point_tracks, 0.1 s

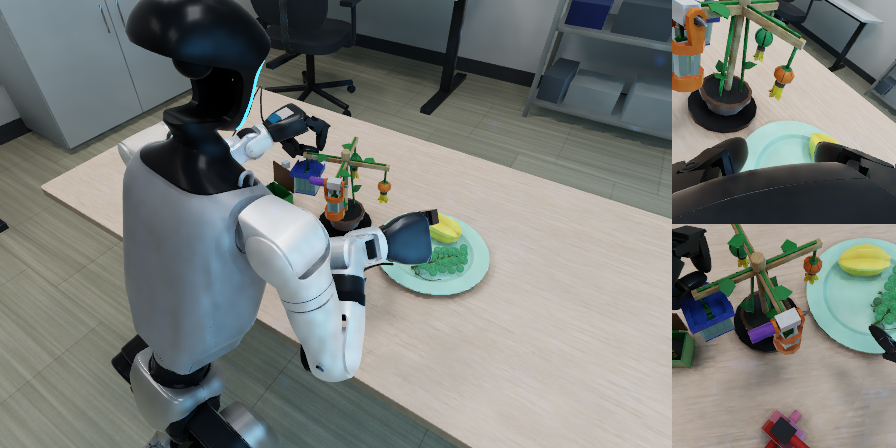R 123 -2 797, -3 -31 95, 91 -39 -11, 50, tips -36 53 135, -38 111 127, -59 42 53. L -40 -162 927, 63 58 51, 75 -61 -24, 0, tips 22 82 114, 22 89 117, 54 44 49. Camera 694, 0 -73 -68
0: (415.0, 246.5, 0.684)
1: (384.6, 230.5, 0.801)
2: (419.7, 215.7, 0.794)
3: (-0.036, 0.053, 0.135)
4: (-0.038, 0.111, 0.127)
5: (-0.059, 0.042, 0.053)
10: (278.8, 109.4, 0.865)
11: (321.2, 146.1, 0.924)
12: (314.3, 152.1, 0.929)
13: (0.022, 0.082, 0.114)
14: (0.022, 0.089, 0.117)
15: (0.054, 0.044, 0.049)

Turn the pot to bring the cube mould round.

0: (414.9, 246.6, 0.684)
1: (383.2, 231.1, 0.802)
2: (421.0, 215.2, 0.794)
10: (276.8, 111.3, 0.862)
11: (319.3, 148.0, 0.921)
12: (312.4, 154.1, 0.925)
